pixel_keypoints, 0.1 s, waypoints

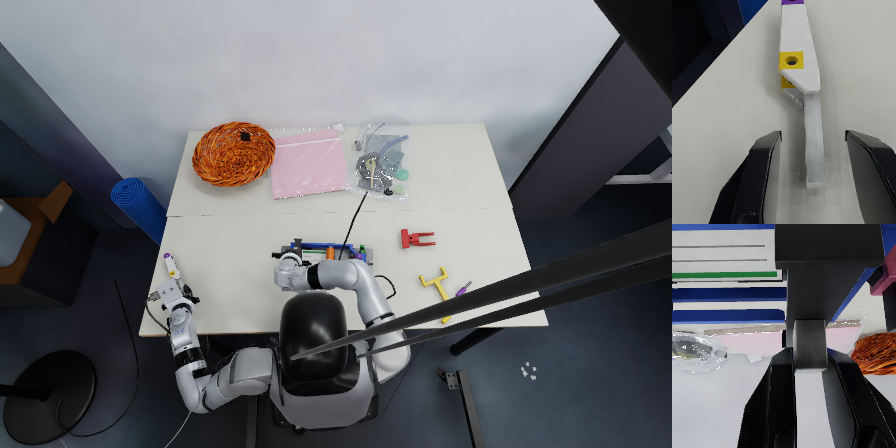R -120 80 1048, 4 -29 96, -100 -3 3, 12. L -464 194 1047, -41 -41 82, 88 -43 22, 30. Camera 1046, -2 -49 -87

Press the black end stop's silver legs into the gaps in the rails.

R454567509464543509458543508 L347634500354590501335604499
